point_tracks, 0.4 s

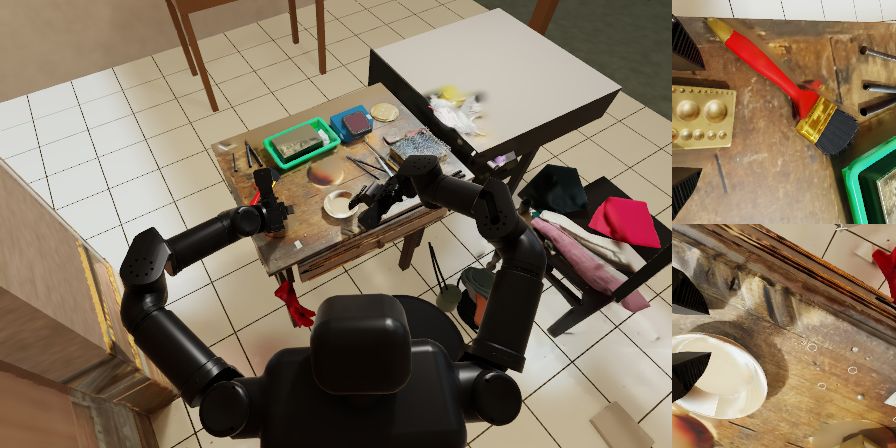R 67 -43 1244, -43 25 86, -73 -66 -17, 30. L -199 -34 1248, -12 -3 99, 97 -20 12, 78. Camera 1029, -1 -57 -82
0: (377.0, 198.7, 1.140)
1: (362.9, 215.8, 1.248)
2: (351.4, 205.2, 1.239)
10: (271.9, 213.4, 1.129)
11: (288.5, 210.4, 1.254)
12: (258.1, 216.5, 1.243)

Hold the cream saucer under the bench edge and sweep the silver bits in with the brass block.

0: (375.8, 199.1, 1.146)
1: (361.4, 215.5, 1.254)
2: (351.0, 205.9, 1.246)
10: (272.2, 214.4, 1.133)
11: (288.1, 211.4, 1.257)
12: (259.0, 217.2, 1.246)
